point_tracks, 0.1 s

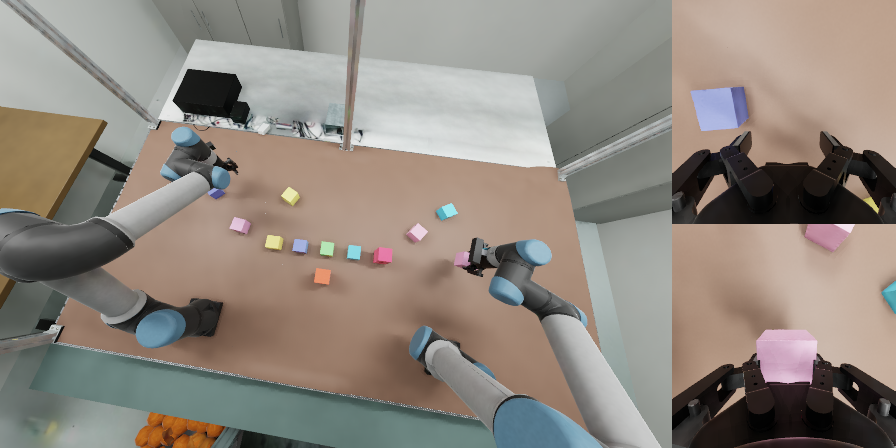R 562 157 822, 0 27 96, 36 -90 25, 50. L -539 -232 960, 0 27 96, 83 -54 15, 85. Camera 959, 0 -27 -96
0: (489.3, 258.0, 0.706)
1: (466.2, 268.7, 0.813)
2: (469.2, 253.1, 0.831)
10: (213.2, 163.7, 0.844)
11: (237.5, 172.2, 0.968)
12: (218.3, 182.8, 0.952)

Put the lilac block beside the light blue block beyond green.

0: (489.4, 258.0, 0.706)
1: (467.1, 264.2, 0.818)
2: (468.4, 257.5, 0.825)
10: (196.3, 169.6, 0.847)
11: (222.3, 176.8, 0.971)
12: (203.6, 188.6, 0.953)
